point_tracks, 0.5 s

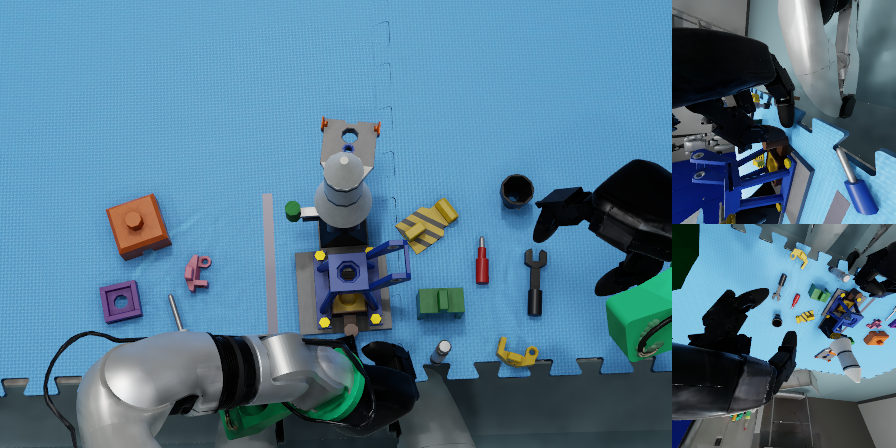R 221 33 879, -33 44 84, -77 -63 3, 61, tips -5 47 136, -8 117 134, -43 38 56. L 18 140 1016, 10 -54 84, -40 -79 -46, 6, tips 12 -82 128, 11 -90 129, -37 -38 67. Camera 1040, 0 -29 -96
0: (650.5, 200.4, 0.778)
1: (605.8, 286.6, 0.878)
2: (538.6, 231.7, 0.880)
3: (-0.005, 0.047, 0.136)
4: (-0.008, 0.117, 0.134)
5: (-0.043, 0.038, 0.056)
10: (342.5, 433.1, 0.915)
11: (348.0, 344.2, 1.010)
12: (357.3, 361.7, 1.022)
13: (0.012, -0.082, 0.128)
14: (0.011, -0.090, 0.129)
15: (-0.037, -0.038, 0.067)

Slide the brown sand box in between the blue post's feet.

0: (650.0, 200.2, 0.778)
1: (605.1, 286.0, 0.878)
2: (538.7, 232.0, 0.880)
3: (-0.005, 0.046, 0.136)
4: (-0.008, 0.118, 0.134)
10: (346.8, 421.3, 0.917)
11: (353.8, 335.7, 1.013)
12: (362.0, 351.2, 1.023)
13: (0.011, -0.082, 0.129)
14: (0.011, -0.091, 0.130)
